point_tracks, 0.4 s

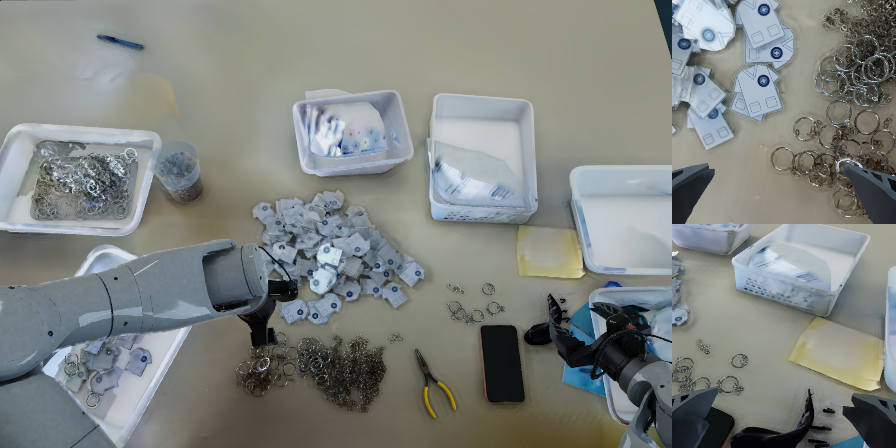R 421 165 1072, -28 -43 86, 93 -33 14, 79. L -128 167 1123, 11 36 92, 20 90 -38, 79. Camera 1190, 0 -43 -91
0: (622.4, 360.5, 0.969)
1: (550.8, 327.9, 1.065)
2: (600.1, 308.1, 1.079)
10: (250.7, 298.3, 1.012)
11: (270.9, 340.8, 1.104)
12: (262.4, 289.3, 1.142)

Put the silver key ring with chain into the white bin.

10: (277.2, 318.9, 1.040)
11: (284.9, 363.1, 1.127)
12: (283.3, 311.5, 1.169)
